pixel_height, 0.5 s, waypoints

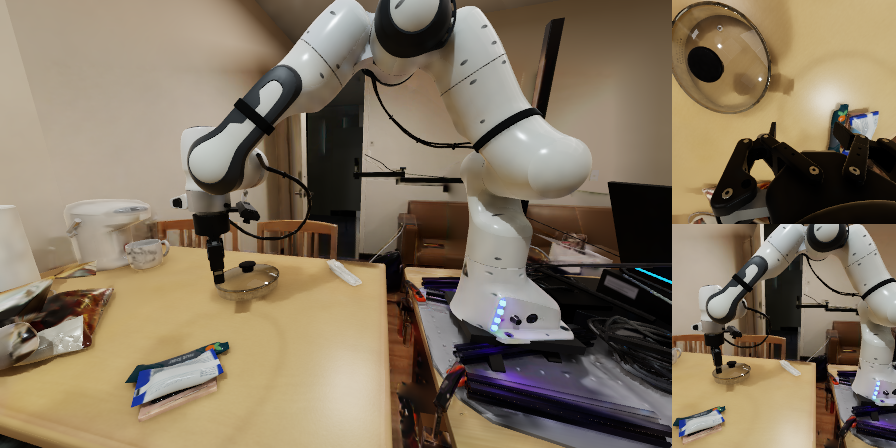R -294 262 517, 0 100 1, 48 1 -87, 87. Camera 388, 0 23 97, 100 -1 0

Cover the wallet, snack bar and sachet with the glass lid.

R246256110500500500501
